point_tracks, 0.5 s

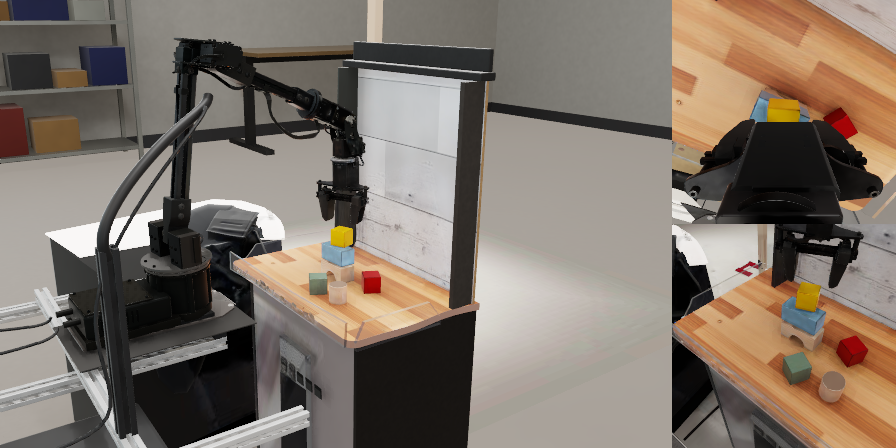R 11 -16 1167, 0 96 28, 87 14 -47, 49. Camera 445, 0 -95 -30
0: (342.3, 146.1, 1.133)
1: (325.0, 212.0, 1.184)
2: (359.8, 217.3, 1.151)

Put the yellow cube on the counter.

0: (342.0, 150.6, 1.138)
1: (324.5, 215.8, 1.190)
2: (359.0, 221.5, 1.157)
